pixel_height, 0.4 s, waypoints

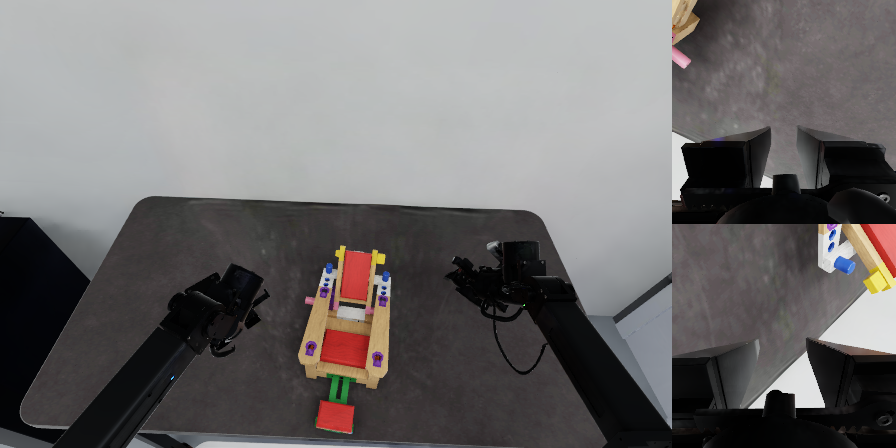R 277 690 426, -41 74 53, -70 -63 33, 41. L -194 677 320, -13 89 43, -80 17 -58, 21. Camera 886, 1 75 66, 100 -2 0

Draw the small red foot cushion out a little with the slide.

R453283196500500500501 L192292203516454500499
